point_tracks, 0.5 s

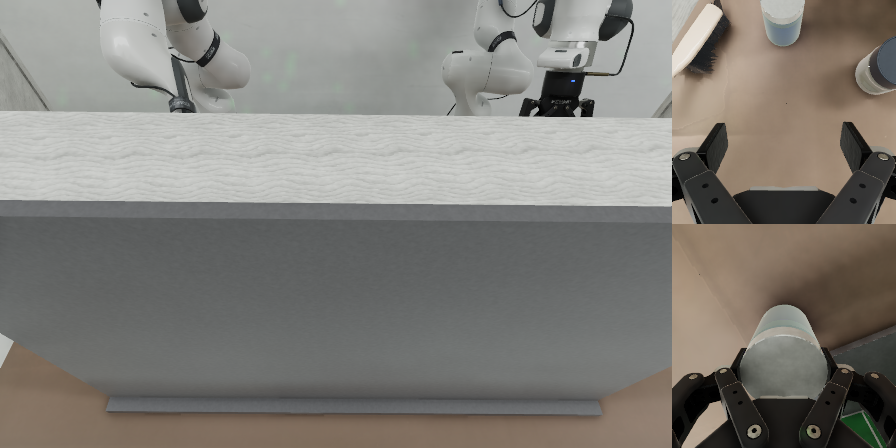R -361 140 884, -2 60 80, 90 36 -25, 77. L 477 -173 898, -1 91 42, -100 -1 0, 88. Camera 879, 1 -60 -80
0: (154.8, 258.1, 0.788)
1: (156.4, 278.3, 0.896)
2: (191.0, 295.7, 0.871)
10: (560.9, 91.6, 0.847)
11: (523.8, 147.1, 0.897)
12: (571.5, 147.5, 0.898)

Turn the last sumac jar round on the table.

0: (155.5, 244.9, 0.755)
1: (166.1, 269.6, 0.861)
2: (184.4, 283.0, 0.842)
10: (560.9, 91.6, 0.847)
11: (523.8, 147.1, 0.898)
12: (571.5, 147.5, 0.898)
